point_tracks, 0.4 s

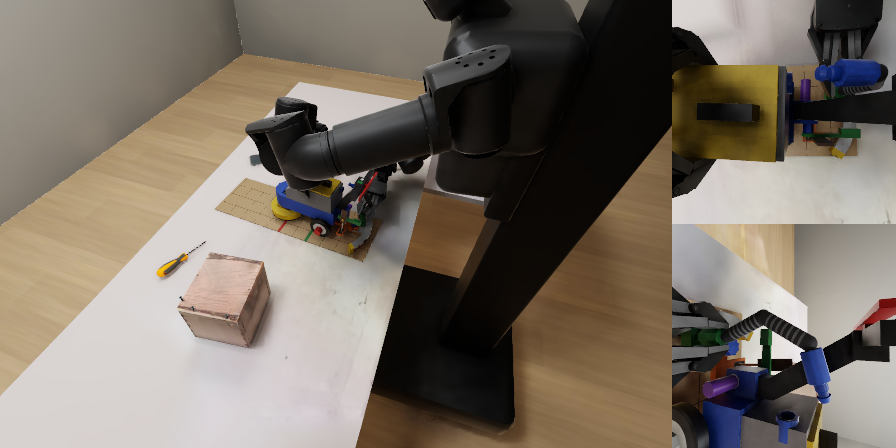R 90 -30 1105, -38 83 -41, -92 -30 25, 19. L -72 -112 1068, -1 68 73, -45 65 -61, 80. Camera 851, 0 -68 -73
0: (376.4, 185.5, 1.155)
1: (369.7, 216.4, 1.100)
2: (358.4, 212.9, 1.110)
10: (310.9, 156.2, 0.980)
11: (304.5, 197.8, 1.037)
12: (320.4, 178.8, 1.098)

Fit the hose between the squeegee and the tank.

0: (376.1, 187.6, 1.161)
1: (366.8, 217.8, 1.109)
2: (361.0, 216.0, 1.114)
10: (310.9, 156.2, 0.980)
11: (307.9, 193.8, 1.050)
12: (317.3, 182.5, 1.086)
